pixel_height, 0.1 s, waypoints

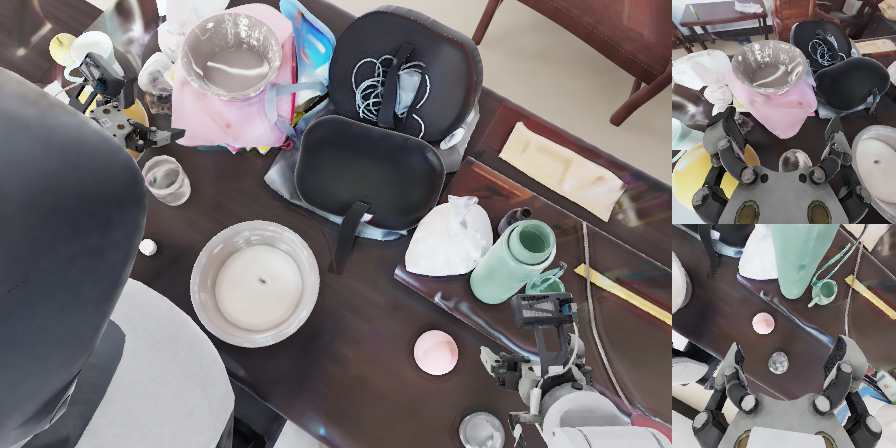R 268 757 66, 0 84 55, 100 -2 4, 114. L -299 784 471, 67 38 64, 70 -2 -72, 114. Camera 1007, 0 95 32, 100 0 0

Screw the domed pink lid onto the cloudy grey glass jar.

R510346228489493499499 L163129193503498497498
